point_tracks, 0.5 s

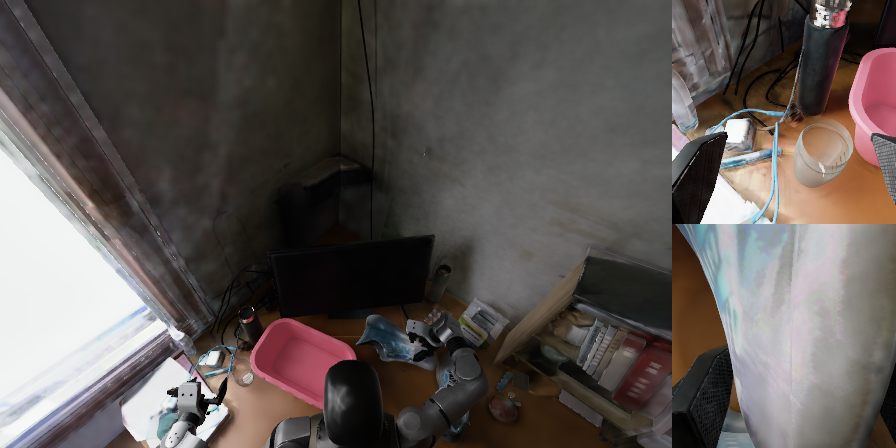R 272 431 985, -40 70 59, 34 -49 80, 65. L -355 440 818, 4 -36 93, 100 0 -4, 82. Camera 1110, 0 -70 -71
0: (437.6, 334.3, 0.913)
1: (414.6, 361.9, 0.951)
2: (417.6, 340.8, 1.019)
10: (188.6, 422.2, 0.707)
11: (228.2, 380.2, 0.816)
12: (192.6, 379.3, 0.820)

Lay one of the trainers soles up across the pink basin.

0: (443.3, 336.6, 0.898)
1: (412.1, 348.9, 0.962)
2: (413.0, 336.3, 0.992)
10: (188.6, 422.2, 0.707)
11: (228.2, 380.2, 0.816)
12: (192.7, 379.3, 0.820)
